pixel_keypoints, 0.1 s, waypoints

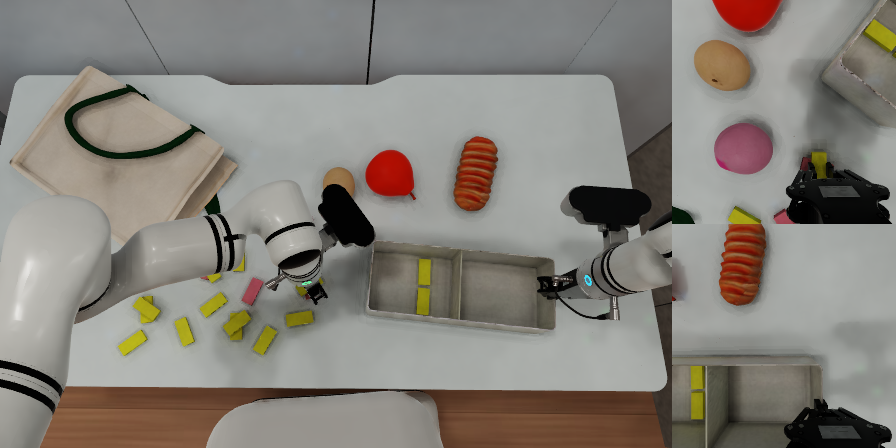R 347 112 773, 2 30 95, 99 10 -5, 2. L -46 102 827, 1 29 96, 54 80 -25, 19. Camera 841, -1 -30 -96

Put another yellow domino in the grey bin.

R752584499710603499721605500 L476560454483590463477576458
